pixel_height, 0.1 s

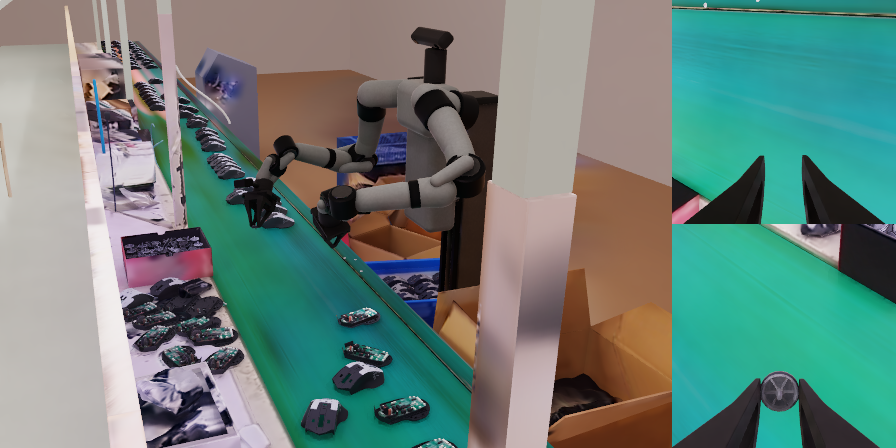R -236 718 1971, -15 75 -65, -84 25 48, 24. L -12 669 1706, 2 86 50, 45 44 -78, 23. Camera 842, 0 34 94, 100 0 0

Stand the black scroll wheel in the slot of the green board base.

R261224126496495498493 L329240175505500501499
